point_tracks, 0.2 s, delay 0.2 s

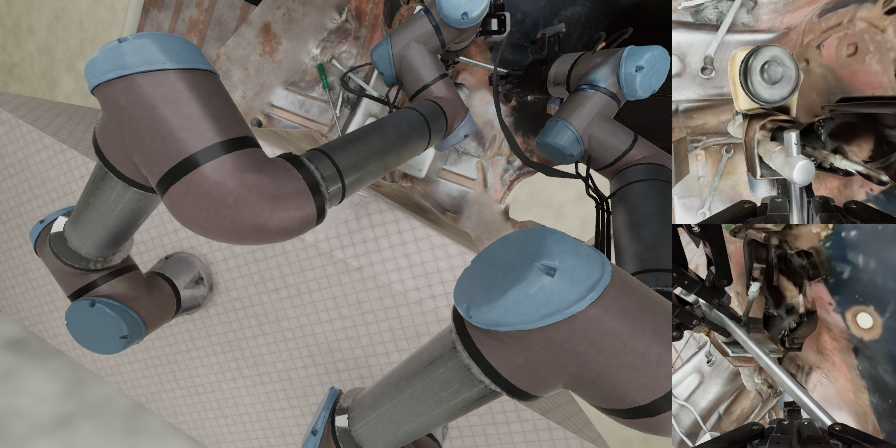R 382 -347 740, -29 -37 88, 89 -45 10, 0. L 274 -403 736, 29 -22 93, 37 -87 -32, 13. Camera 1105, -22 19 -96
0: (537.9, 77.6, 0.635)
1: (491.1, 81.5, 0.739)
2: (498.0, 78.2, 0.741)
10: (454.2, 38.7, 0.624)
11: (453.9, 48.4, 0.730)
12: (447.1, 62.9, 0.741)

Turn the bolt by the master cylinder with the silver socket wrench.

0: (539.1, 77.1, 0.634)
1: (492.1, 81.0, 0.739)
2: (499.1, 77.7, 0.741)
10: (454.4, 38.7, 0.624)
11: (452.5, 51.2, 0.733)
12: (448.5, 60.1, 0.739)
